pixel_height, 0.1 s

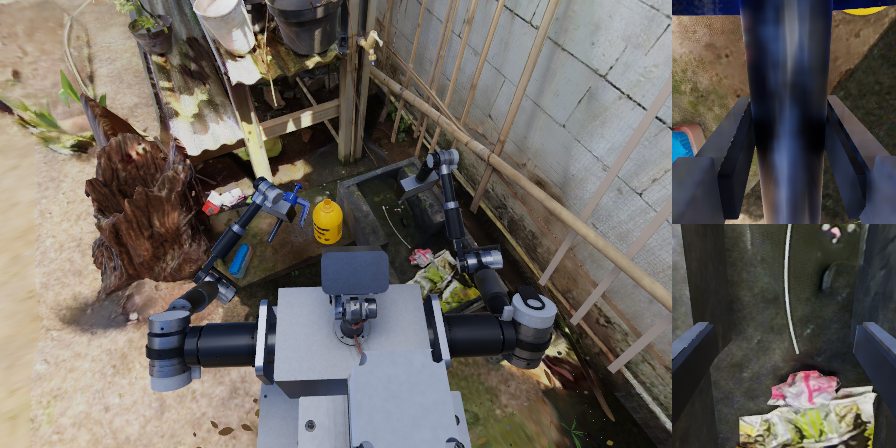R 287 1161 846, -10 98 19, 90 1 43, 55. L -215 1190 767, 9 98 17, 89 0 -46, 23. Camera 1450, 0 85 53, 100 0 0

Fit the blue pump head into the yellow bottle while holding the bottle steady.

R407200285500499500499 L289215299500511500477
